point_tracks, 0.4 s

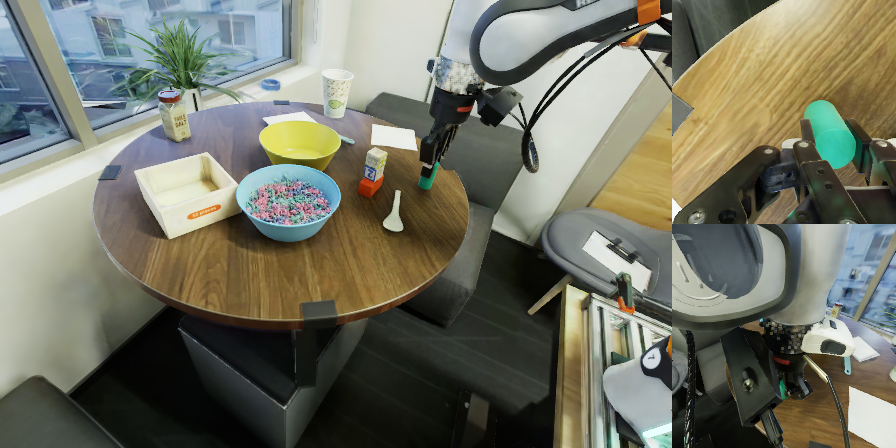R 197 -115 683, -9 75 66, -60 49 -63, 28. Camera 394, 10 -75 -66
0: (448.2, 113.4, 0.604)
1: (434.9, 164.7, 0.699)
2: (425.3, 173.5, 0.668)

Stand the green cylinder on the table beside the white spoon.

0: (446.0, 113.5, 0.609)
1: (430.4, 167.0, 0.694)
2: (426.3, 170.7, 0.681)
